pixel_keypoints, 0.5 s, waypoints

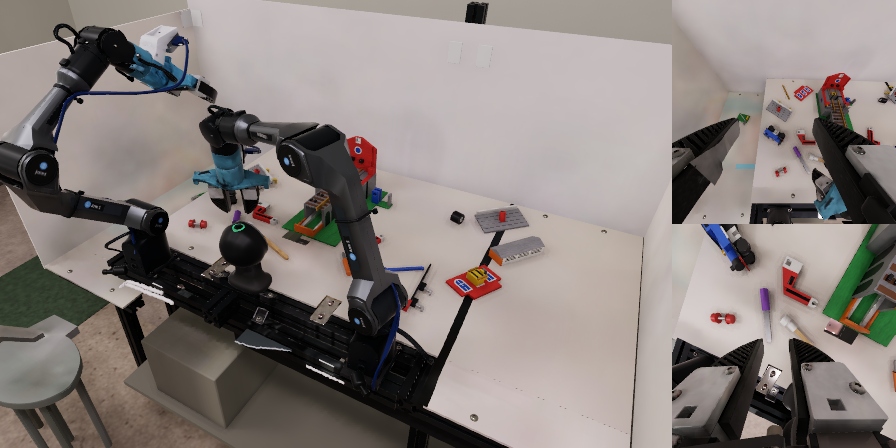R -229 -40 1106, -4 60 80, 100 5 1, 33. L -323 -294 1071, 40 11 91, 87 25 -41, 94. Camera 840, 0 -82 -57

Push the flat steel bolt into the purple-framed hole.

R387436511384487510404488511
